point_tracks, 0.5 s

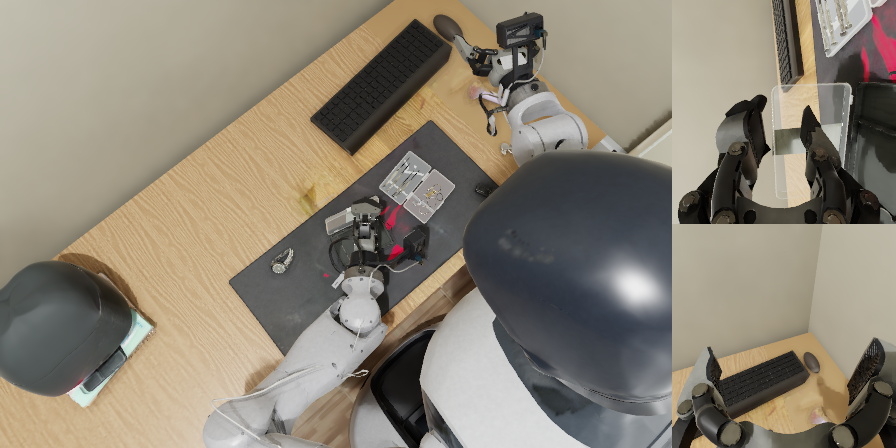R 267 -350 987, -33 -89 31, 95 -31 9, 121. L 65 -32 1173, 8 -86 50, 11 51 86, 29. Camera 1197, 0 -29 -96
0: (516.8, 80.5, 0.950)
1: (450.8, 36.1, 0.980)
2: (524.3, 13.8, 0.994)
10: (364.1, 260.2, 1.113)
11: (368.0, 214.9, 1.194)
12: (366.5, 202.5, 1.152)

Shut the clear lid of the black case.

0: (516.7, 80.6, 0.950)
1: (450.8, 36.1, 0.980)
2: (524.3, 13.8, 0.994)
10: (360.0, 245.0, 1.079)
11: (369.2, 213.4, 1.181)
12: (363.9, 195.3, 1.150)
